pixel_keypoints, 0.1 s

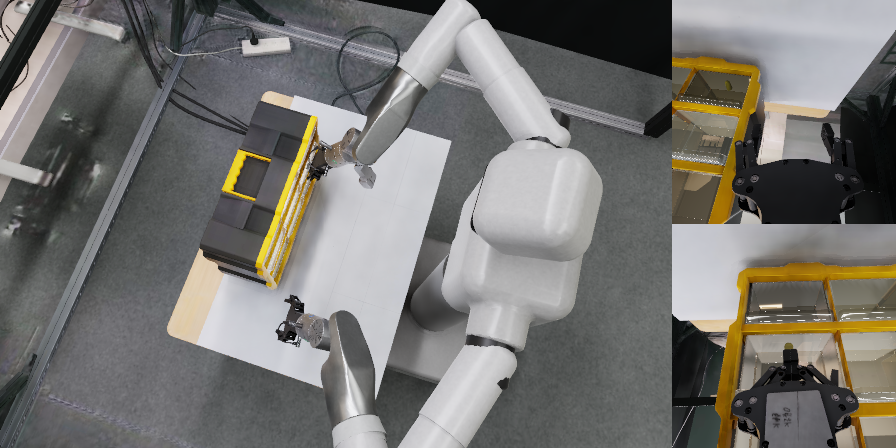R -67 -151 1377, -47 9 88, -31 91 -26, 0. L -122 225 1254, -44 1 90, -26 96 -14, 69. Camera 1438, 0 -28 -96

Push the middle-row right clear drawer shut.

R495401499475409499473419499 L469651500445667500455610500
